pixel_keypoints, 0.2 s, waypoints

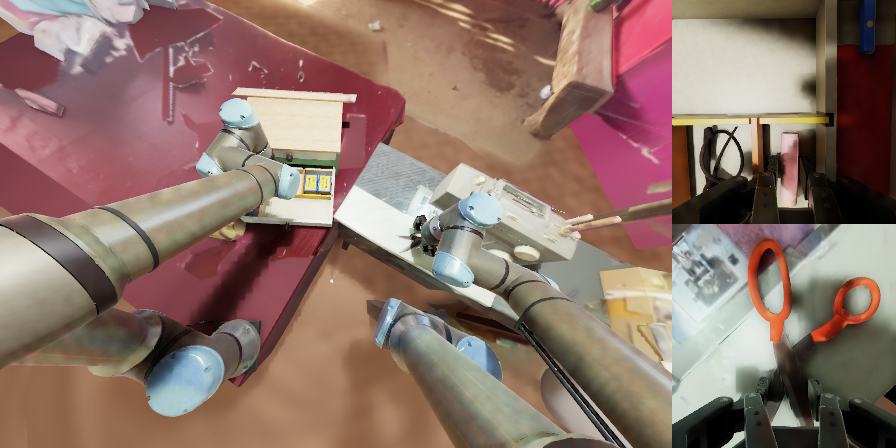R 293 60 684, -2 29 96, 24 93 -28, 42. L -231 -159 725, -2 30 95, -100 -8 0, 24. Camera 680, 2 -30 -95

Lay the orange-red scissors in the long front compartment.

R597513500579521492581529508 L430411500436438500444439500
